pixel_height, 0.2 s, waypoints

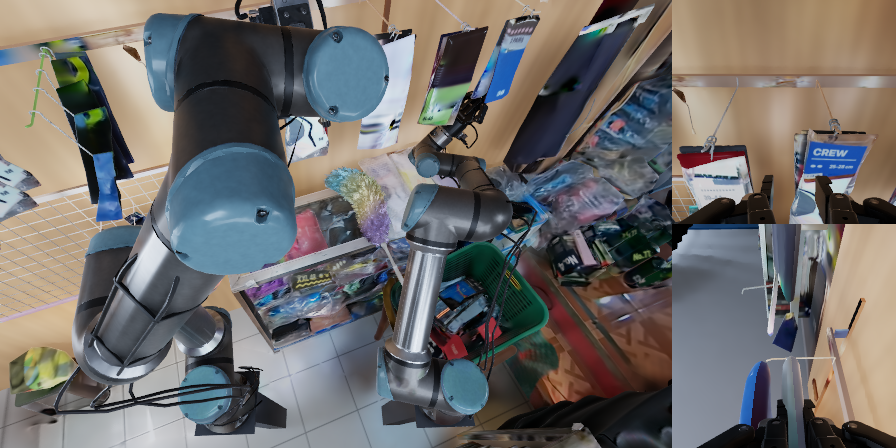R 485 652 923, 60 -77 23, -36 0 93, 14. L -83 333 503, -30 53 79, 93 0 36, 38. Camera 1092, 1 84 54, 100 -1 0

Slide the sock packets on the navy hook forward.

R487093431500500500513 L285077759500500500501
